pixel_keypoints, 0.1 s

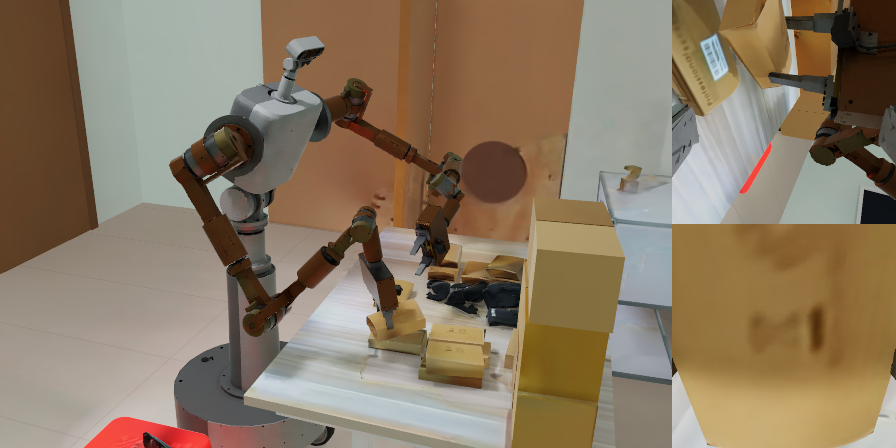R 122 231 1658, 18 88 43, 24 38 -89, 71. L 218 101 1781, -50 63 -59, -25 -76 -60, 67. Base. Camera 892, 0 -94 -34

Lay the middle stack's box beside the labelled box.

R537595487540647482540674483 L598514500577540501583571499 B500500500
